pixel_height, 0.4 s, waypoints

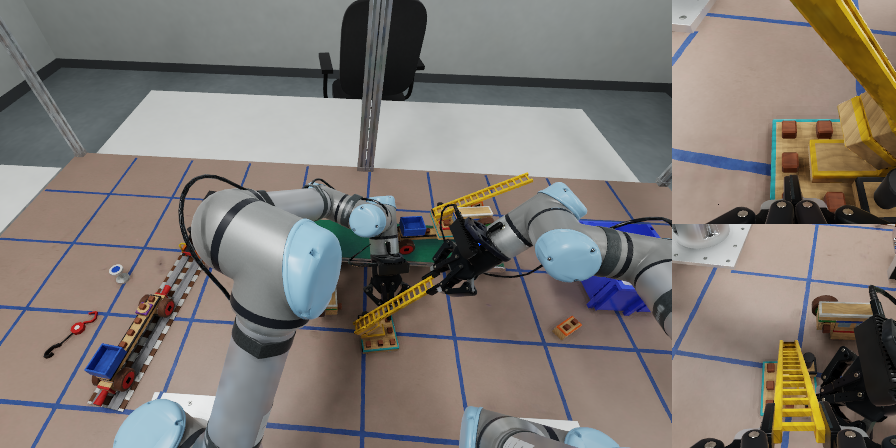R 219 662 423, -62 78 -6, -10 0 99, 32. L 151 855 447, 7 71 -70, -99 0 -11, 0. Camera 897, 1 74 67, 100 -1 0

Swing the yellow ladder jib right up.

R395278272505500455468 L388315042500500500500
